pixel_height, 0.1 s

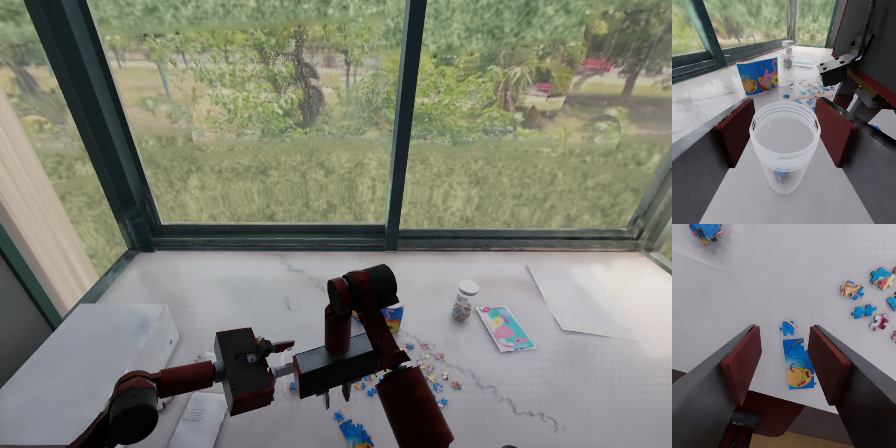R 0 656 380, -2 100 0, 93 2 36, 37. L -92 597 434, 84 30 44, 47 0 -88, 49. Base. Camera 723, 0 52 85, 100 0 0

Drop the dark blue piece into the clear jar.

R337404040500494498501 L293355127500500501490 B500500500
